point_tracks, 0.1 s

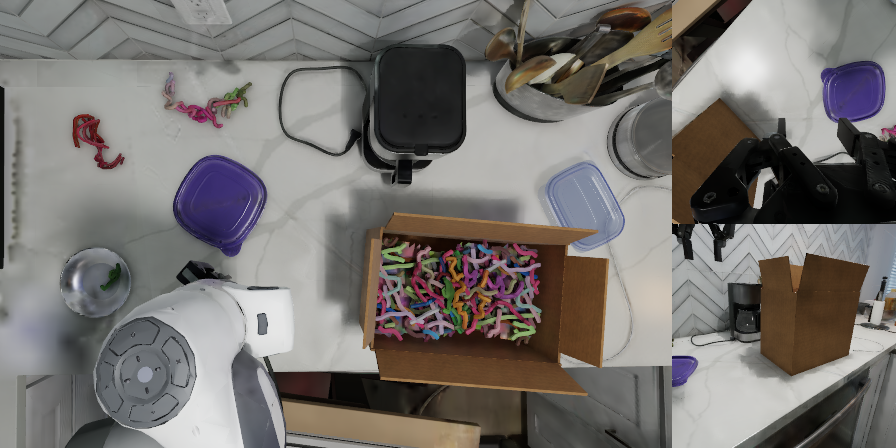R -133 101 655, -1 2 100, -74 -67 1, 55. Camera 967, 3 -3 -100
0: (219.4, 311.1, 0.536)
1: (260.2, 315.1, 0.655)
2: (220.3, 278.7, 0.656)

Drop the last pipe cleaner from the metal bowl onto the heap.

0: (191.9, 311.4, 0.557)
1: (234.4, 316.4, 0.677)
2: (196.5, 280.2, 0.677)
